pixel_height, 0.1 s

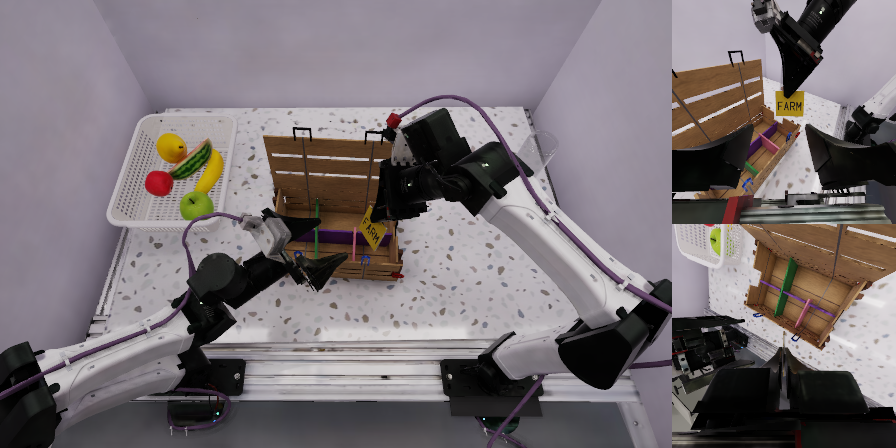R 75 600 364, -51 78 36, 85 41 32, 3. L -18 612 321, 81 -15 57, 56 -9 -82, 84. Camera 850, 0 87 50, 100 0 0

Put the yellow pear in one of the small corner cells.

R389210237512517492497 L312234222487490503501
